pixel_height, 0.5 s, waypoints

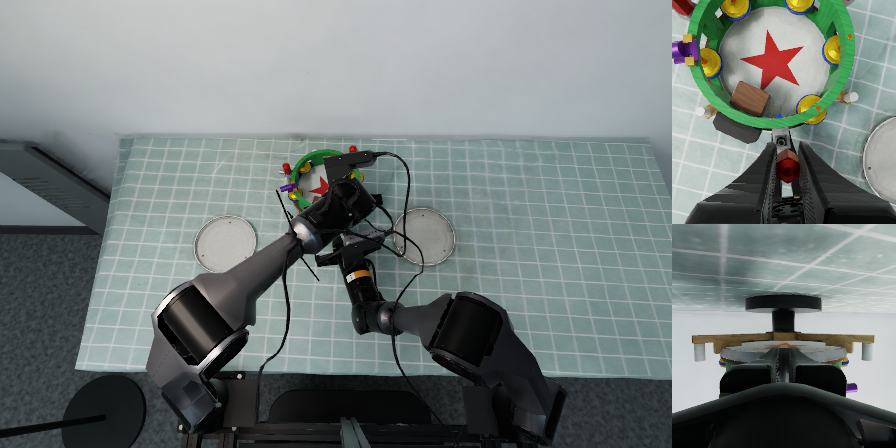R 7 783 322, -28 25 93, -96 0 -29, 8. L 9 687 325, -6 92 38, 98 -1 18, 15. Camera 851, 0 92 39, 100 0 0

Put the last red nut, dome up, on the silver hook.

R339227067500500500492 L338204160500494502485
